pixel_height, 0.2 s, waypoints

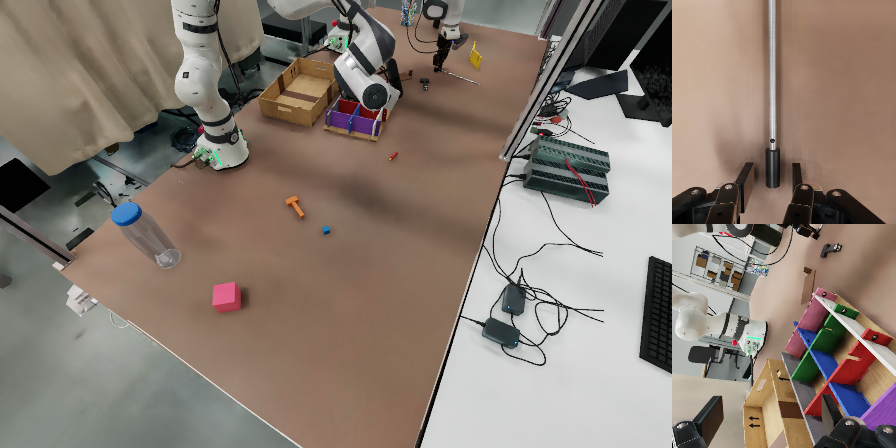R 108 603 1077, 4 40 92, 33 86 -39, 84. L 532 845 1635, 0 100 0, -64 0 -77, 36. Camera 858, -2 81 59, 100 2 0

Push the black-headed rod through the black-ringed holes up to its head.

R373082256494501498476 L438068013500500500464
